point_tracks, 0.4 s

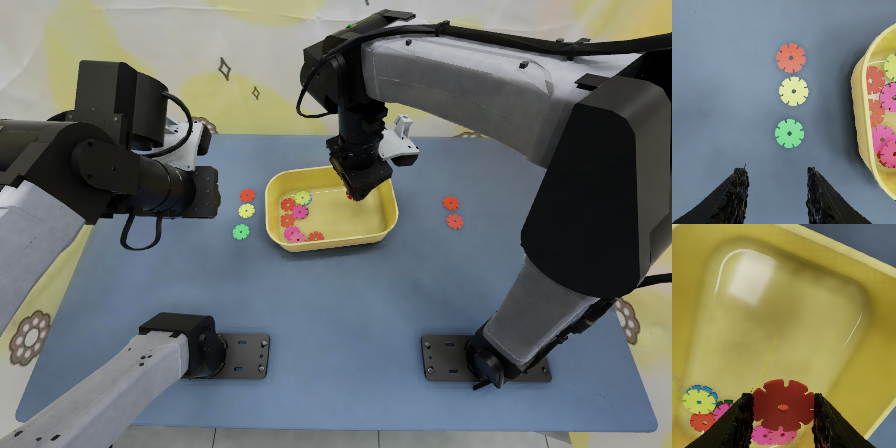R 36 -62 516, 3 46 89, 44 79 -43, 32. L -206 -39 459, 1 3 100, 100 0 -1, 32. Camera 538, -2 -44 -90
0: (359.0, 140.7, 0.410)
1: (349.5, 178.4, 0.527)
2: (363.0, 200.0, 0.505)
10: (158.6, 187.6, 0.339)
11: (222.2, 199.6, 0.458)
12: (189.5, 199.5, 0.459)

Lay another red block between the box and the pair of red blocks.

0: (444.2, 124.8, 0.405)
1: (414.2, 163.9, 0.524)
2: (428.7, 184.8, 0.505)
10: (158.8, 187.8, 0.339)
11: (222.4, 199.8, 0.458)
12: (189.4, 199.7, 0.459)
